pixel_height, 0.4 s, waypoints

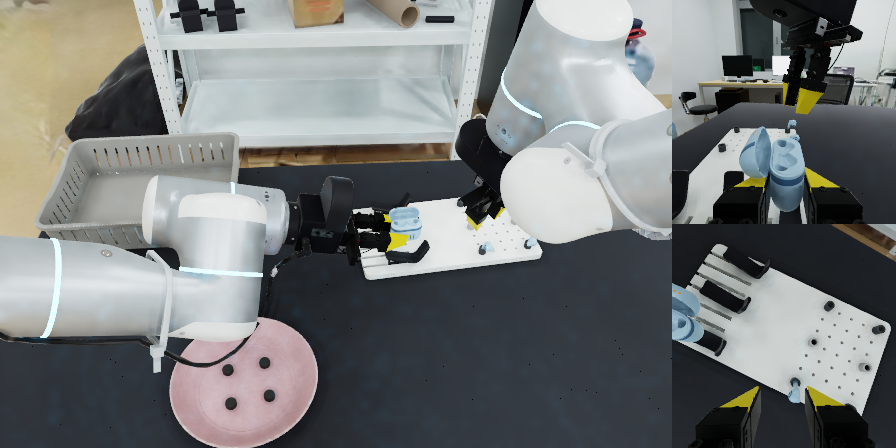R 221 598 627, -8 97 21, 82 -6 57, 33. L 90 630 625, 95 28 14, 15 -1 -99, 22. Camera 704, -1 70 72, 100 1 0

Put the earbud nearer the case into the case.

R494236070503492500493 L401237072501500500478
